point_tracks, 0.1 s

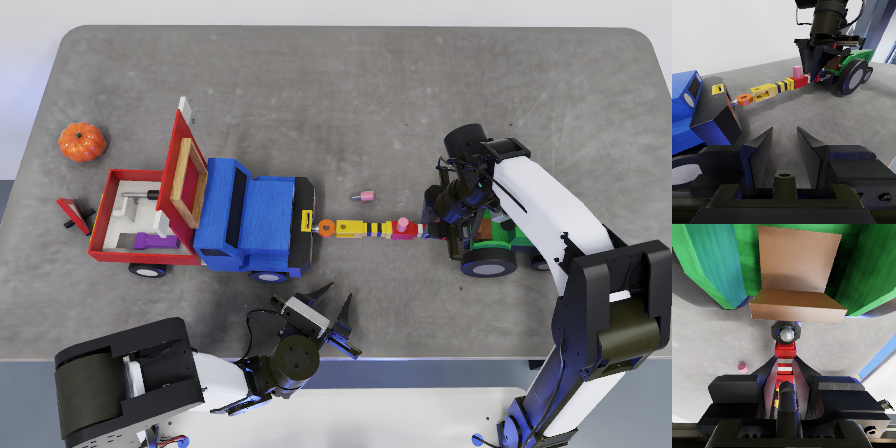R 158 10 840, -30 41 86, 1 91 -42, 18. L 4 119 804, 50 -59 63, 84 52 -17, 34. Camera 835, 1 -41 -91
0: (461.2, 199.0, 0.737)
1: (424.3, 220.0, 0.848)
2: (426.2, 239.4, 0.832)
10: (299.8, 347.6, 0.728)
11: (351.8, 302.7, 0.800)
12: (325.1, 285.5, 0.809)

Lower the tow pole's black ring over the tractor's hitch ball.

0: (457.7, 199.3, 0.738)
1: (422.1, 224.6, 0.846)
2: (423.1, 234.9, 0.837)
10: (299.7, 347.6, 0.728)
11: (351.6, 302.6, 0.800)
12: (325.3, 285.6, 0.809)
